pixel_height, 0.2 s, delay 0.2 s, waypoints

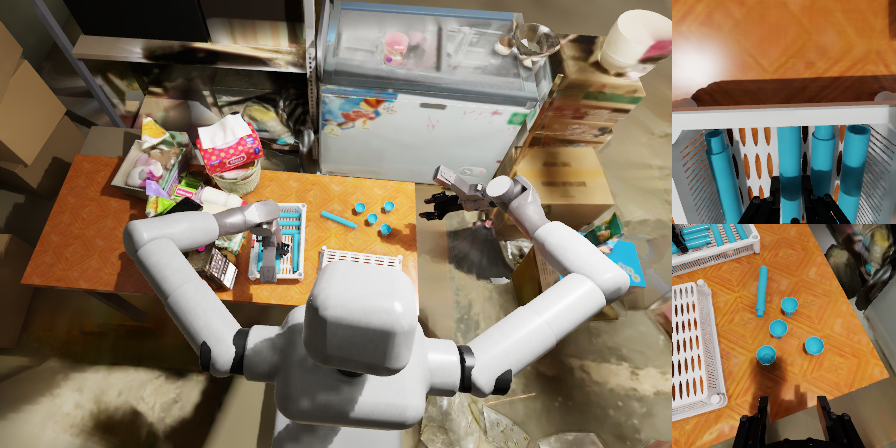R 291 1076 616, -62 75 25, 38 0 93, 45. L -176 1235 525, 0 100 0, -100 0 0, 18. Camera 1257, 1 89 46, 100 -1 0

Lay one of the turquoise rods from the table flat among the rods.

R426208182500500498500 L276255021500499500508
